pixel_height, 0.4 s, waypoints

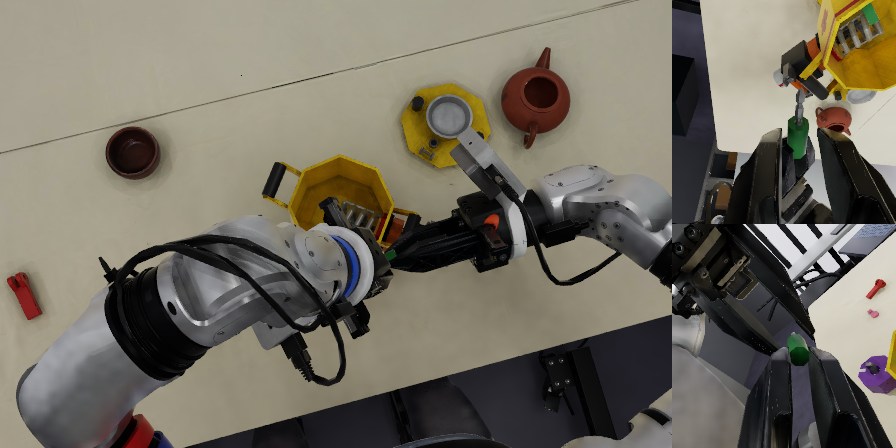R 55 606 104, -96 -1 -29, -21 71 67, 10. L 33 598 96, 38 91 19, -47 1 88, 19. Camera 833, 0 98 21, 100 0 0

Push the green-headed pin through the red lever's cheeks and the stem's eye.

R400256228500500500490 L372266238499500500499
